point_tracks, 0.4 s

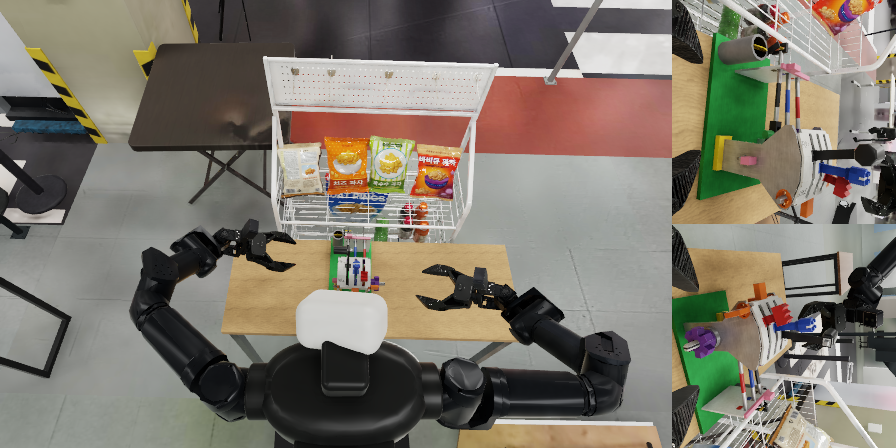R 249 182 1229, -89 -11 44, 34 -82 46, 80. L -131 102 1340, 88 20 43, 5 86 -50, 80. Camera 1347, 1 -50 -86
0: (457.1, 290.6, 1.176)
1: (413.1, 298.1, 1.206)
2: (421.0, 269.1, 1.253)
10: (262.4, 248.4, 1.287)
11: (296.8, 268.3, 1.314)
12: (296.7, 241.4, 1.365)

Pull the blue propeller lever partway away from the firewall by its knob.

0: (459.2, 291.6, 1.177)
1: (415.1, 298.2, 1.208)
2: (423.4, 269.6, 1.255)
10: (262.4, 248.5, 1.288)
11: (296.8, 268.4, 1.314)
12: (296.7, 241.4, 1.365)
